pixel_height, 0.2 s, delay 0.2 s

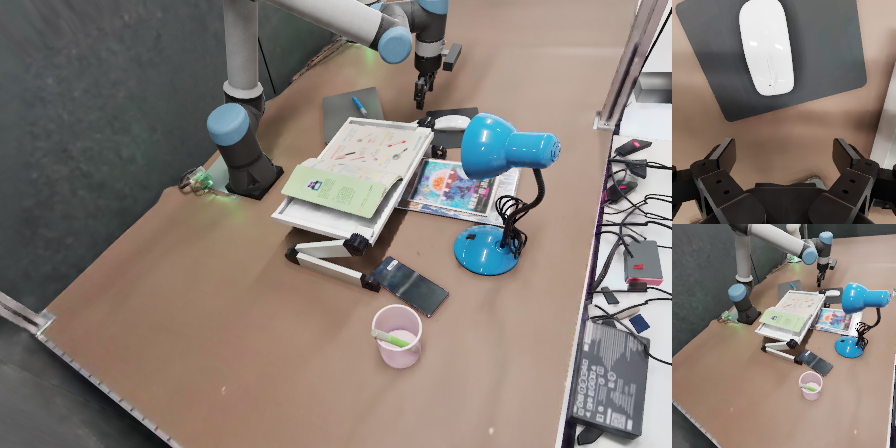R 151 617 1046, -8 99 13, -46 8 -89, 85. Camera 729, -15 72 67, 98 20 0

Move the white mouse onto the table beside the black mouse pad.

R454100089486468489499
